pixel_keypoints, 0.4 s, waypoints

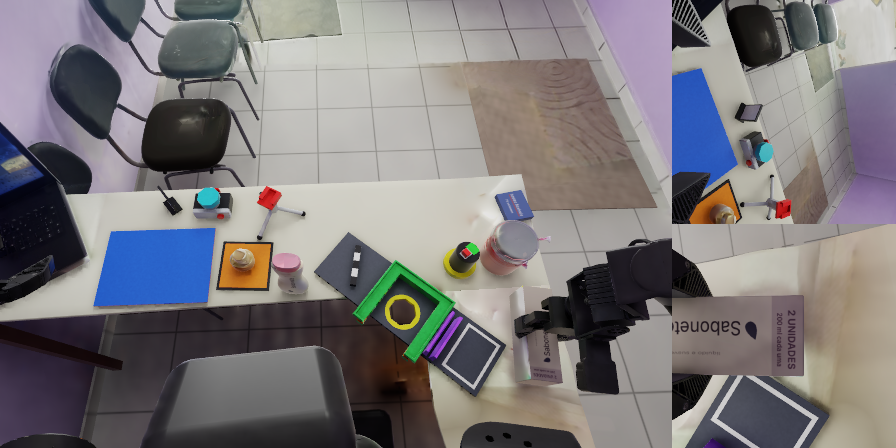R 404 221 815, 0 44 90, -99 -11 5, 55. L -520 40 696, 29 -42 86, 93 32 -16, 103. Camera 919, 0 -45 -89

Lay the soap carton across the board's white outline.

R685658478669685477652671482
